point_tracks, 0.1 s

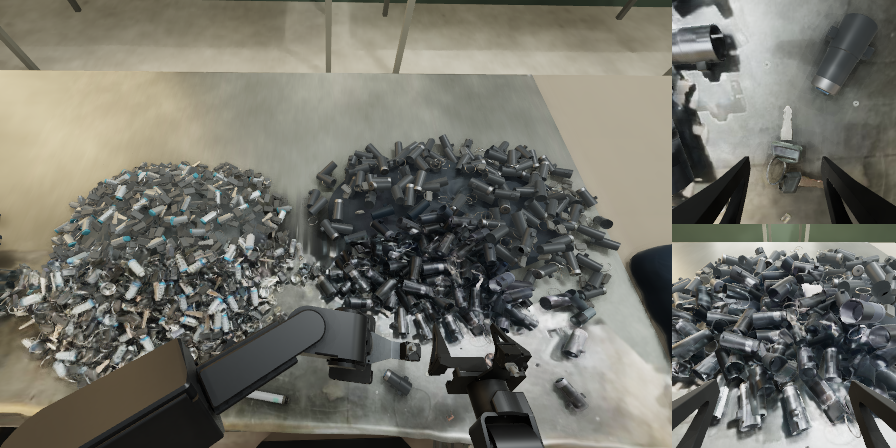R 224 185 529, -2 -65 76, 100 0 3, 99. L 40 237 566, 16 48 86, -12 88 -47, 55. Camera 646, 2 -46 -89
0: (493.9, 407.6, 0.438)
1: (431.3, 331.2, 0.527)
2: (499.3, 330.8, 0.531)
10: (349.6, 342.8, 0.463)
11: (355.8, 374.6, 0.548)
12: (359.2, 330.9, 0.584)

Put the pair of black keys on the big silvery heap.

10: (348.9, 344.5, 0.470)
11: (354.4, 375.4, 0.557)
12: (357.9, 332.5, 0.592)
